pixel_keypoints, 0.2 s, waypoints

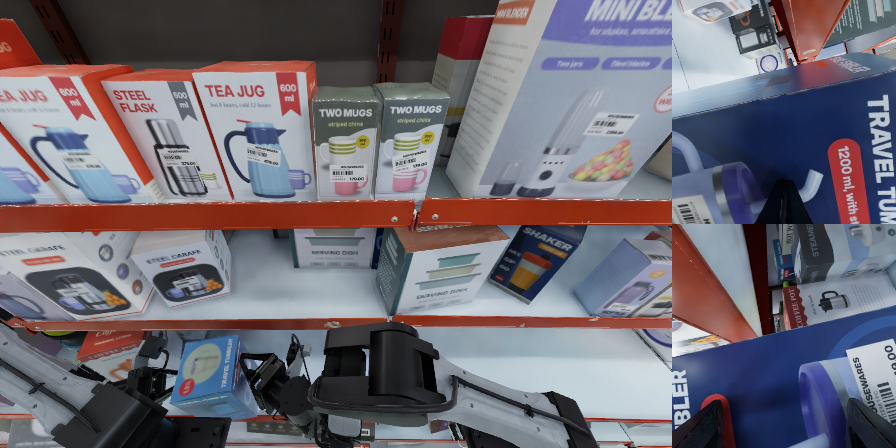R -196 318 550, -84 -24 48, 3 86 50, 59. L -325 332 535, 96 -16 23, 10 -58 -81, 0. Camera 883, -1 -77 -64

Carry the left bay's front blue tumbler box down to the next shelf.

R440762563396704533402735536 L305763582360733573363734571
